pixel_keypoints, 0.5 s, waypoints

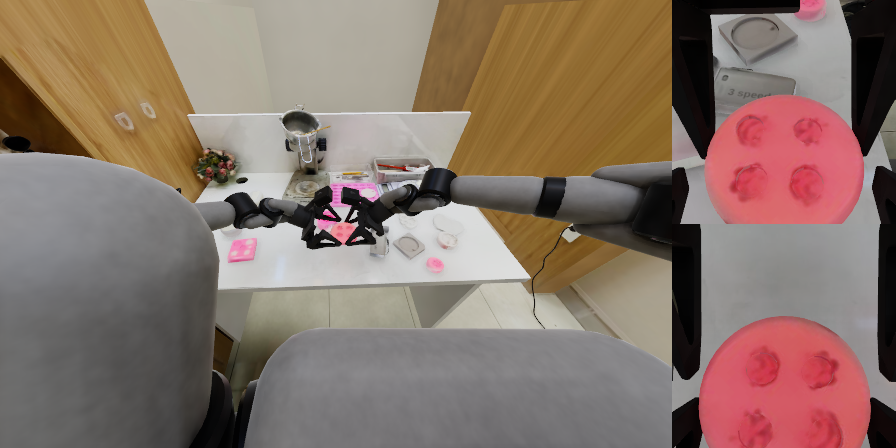R 36 22 568, -68 51 52, 0 -72 70, 77. L 3 19 567, 86 35 36, -1 72 -69, 89. Base. Camera 534, 0 -70 -72

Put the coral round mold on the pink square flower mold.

R547477499514523527513501477 L462487498501525527501498476 B500500500
